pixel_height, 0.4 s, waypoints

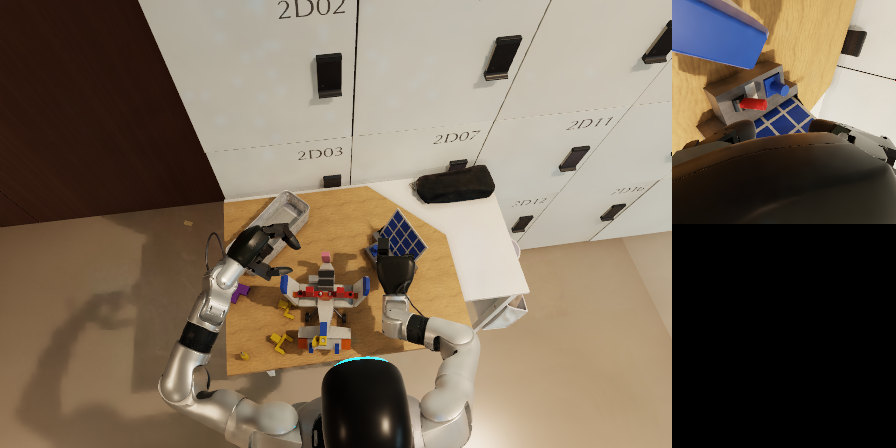R 121 992 438, -11 71 70, -28 -70 66, 45, tips -31 56 132, -31 107 127, -56 43 54. L -92 816 356, 83 55 -9, 26 -25 93, 37, tips 8 61 131, 5 104 133, 43 42 58. Camera 1115, 0 88 47, 100 0 0

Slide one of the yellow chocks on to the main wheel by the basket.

R387255123500500500505t500501500i500499500 L270257303472497551507t500501500i500499500
